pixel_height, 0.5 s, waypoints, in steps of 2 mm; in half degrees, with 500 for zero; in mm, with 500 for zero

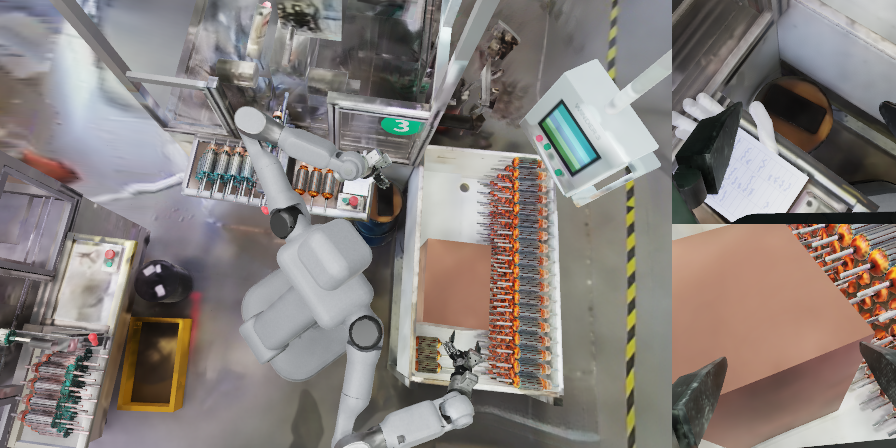R 476 1543 -41, 33 60 73, 91 0 -41, 88. L 192 1493 582, 49 83 26, 46 1 -89, 88. Camera 2437, 0 97 24, 100 0 0

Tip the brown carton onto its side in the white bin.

R454335393492468503500
